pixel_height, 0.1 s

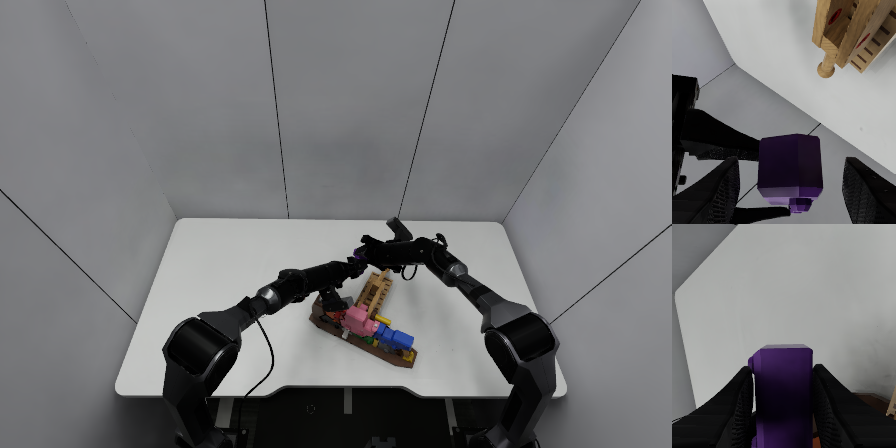R 95 779 532, -58 69 43, 69 70 -20, 30. L 69 785 496, 69 49 54, -67 72 20, 56. Camera 970, 2 77 63, 100 -2 0

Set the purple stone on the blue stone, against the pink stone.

R364255193500499500470 L348269199500499499501
